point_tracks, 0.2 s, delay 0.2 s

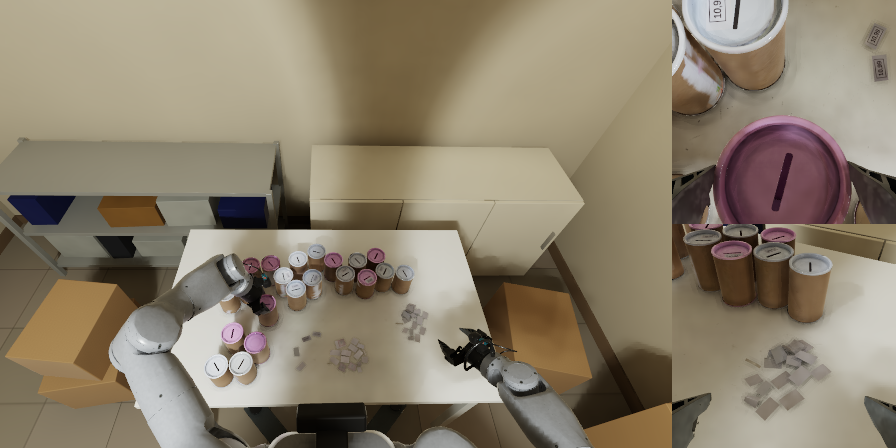R 357 347 1067, -37 -21 90, 90 -33 29, 82. L -243 270 1173, 29 51 81, 36 72 -59, 70. Camera 1208, 3 -64 -77
0: (480.6, 357.9, 0.958)
1: (438.1, 343.2, 1.051)
2: (464.4, 329.2, 1.082)
10: (246.9, 290.6, 1.076)
11: (267.8, 314.8, 1.146)
12: (261.6, 292.1, 1.200)

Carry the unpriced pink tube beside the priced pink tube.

10: (254.8, 293.6, 1.069)
11: (274.8, 315.9, 1.143)
12: (269.2, 296.7, 1.188)
